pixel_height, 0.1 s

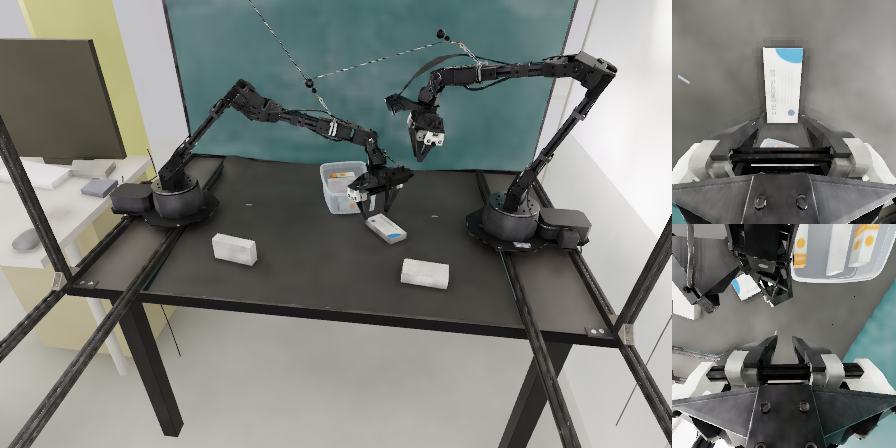R 222 481 1063, -16 99 -3, -16 0 99, 21. L 113 627 1001, 11 98 -15, -85 1 -53, 63. Camera 665, 0 55 83, 100 0 0

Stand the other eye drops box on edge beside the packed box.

R418155184500500500499 L377219018500500502500
